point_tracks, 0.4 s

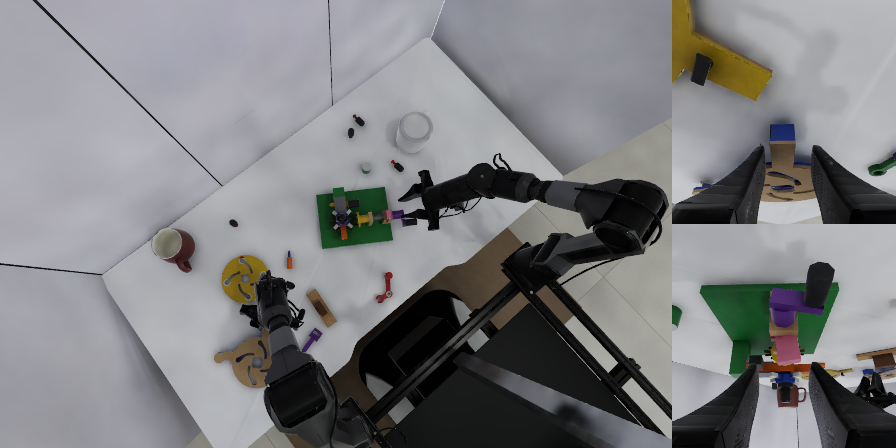R 175 -40 930, -64 23 73, 12 97 -20, 36. L -171 266 955, -16 57 80, 96 28 -1, 33. Camera 1022, 0 -20 -98
0: (447.2, 194.2, 0.842)
1: (404.3, 197.2, 0.936)
2: (407.8, 218.7, 0.925)
10: (270.2, 309.2, 0.859)
11: (279.3, 330.3, 0.955)
12: (259.5, 324.4, 0.955)

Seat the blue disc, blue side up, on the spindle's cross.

0: (447.2, 194.3, 0.842)
1: (404.3, 197.3, 0.936)
2: (407.7, 218.9, 0.924)
10: (269.6, 310.5, 0.871)
11: (278.0, 330.6, 0.968)
12: (258.8, 325.0, 0.968)
